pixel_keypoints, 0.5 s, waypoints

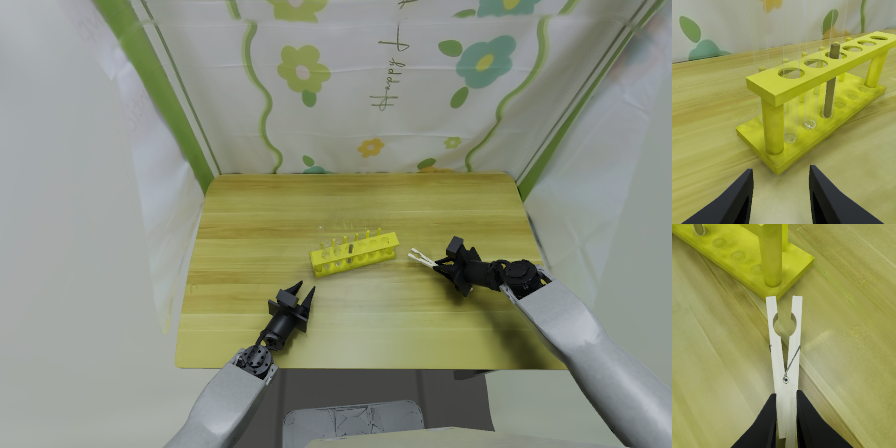R 265 110 861, -60 -4 79, 57 -72 40, 12. L -75 161 832, 45 -65 62, 89 40 -22, 34. Base. Head -5 60. Camera 865, 0 -50 -87

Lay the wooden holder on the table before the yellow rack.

R603614476563600484567591479 L444655500481603499460587501 B500500500
